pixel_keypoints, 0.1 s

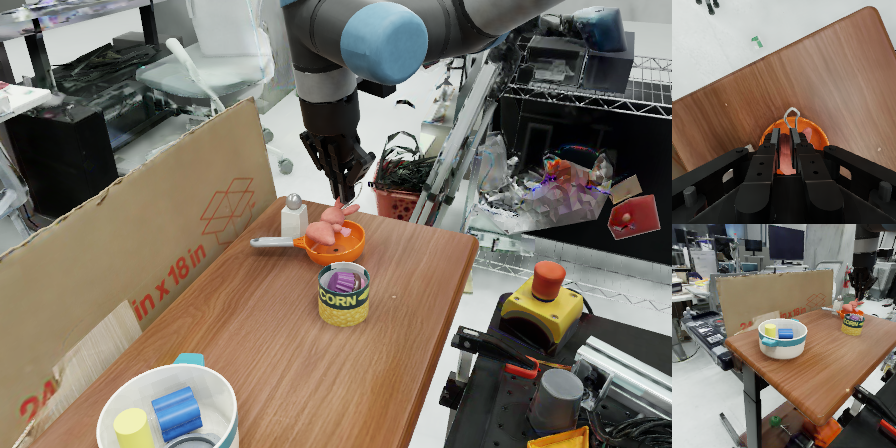R 9 -51 814, 13 77 63, 68 39 -62, 9. Camera 490, 0 -84 -54

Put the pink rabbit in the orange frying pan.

R499344512504449509515458512
